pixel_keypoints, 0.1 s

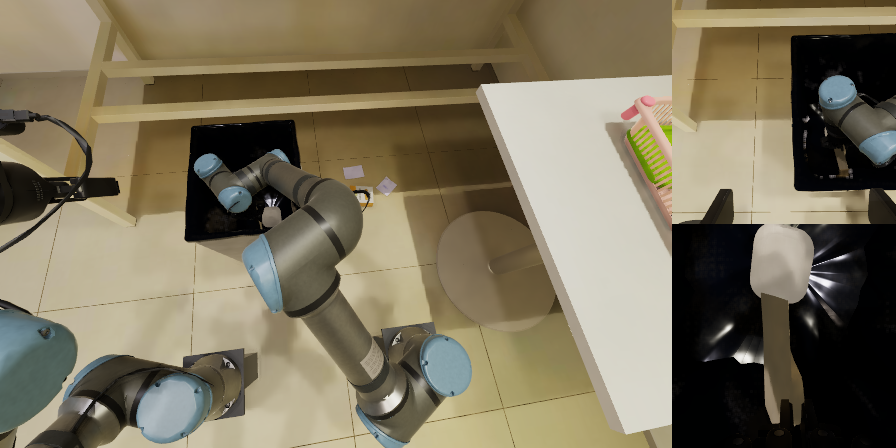R -295 -20 1033, 22 45 86, 94 -34 -6, 8. L -414 -58 456, -12 -16 98, 99 -9 11, 88. Camera 512, 6 -35 -93

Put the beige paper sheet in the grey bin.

R407479571420503563424501564
